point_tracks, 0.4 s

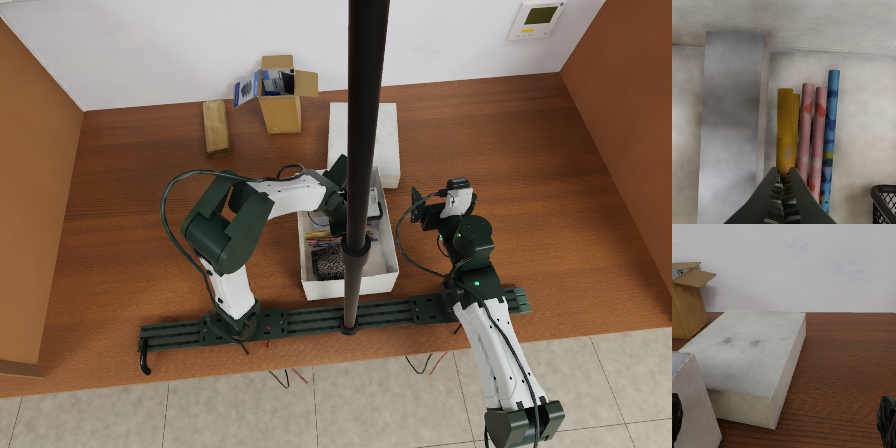R 224 -81 827, -21 -83 52, 98 -16 13, 93. L 45 4 940, 40 34 85, 15 89 -43, 6. Camera 890, -2 -46 -89
0: (453.4, 232.8, 0.764)
1: (410.3, 192.5, 0.820)
2: (457.0, 185.0, 0.834)
10: (334.9, 208.0, 0.837)
11: (354.1, 230.0, 0.934)
12: (352.5, 221.1, 0.945)

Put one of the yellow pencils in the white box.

0: (453.4, 232.8, 0.764)
1: (410.3, 192.5, 0.819)
2: (457.0, 185.0, 0.834)
10: (333.9, 213.3, 0.840)
11: (352.9, 235.5, 0.936)
12: (351.9, 228.7, 0.945)
